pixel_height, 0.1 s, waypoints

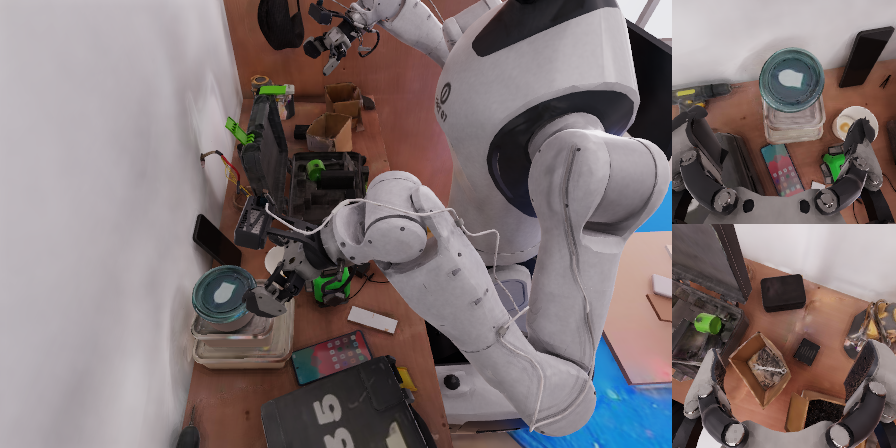R -62 516 1038, -75 57 -35, -44 -2 90, 120. L -118 510 338, -80 60 5, 9 3 100, 120. Camera 790, 0 76 66, 100 0 0

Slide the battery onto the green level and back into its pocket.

R315069269500500500492
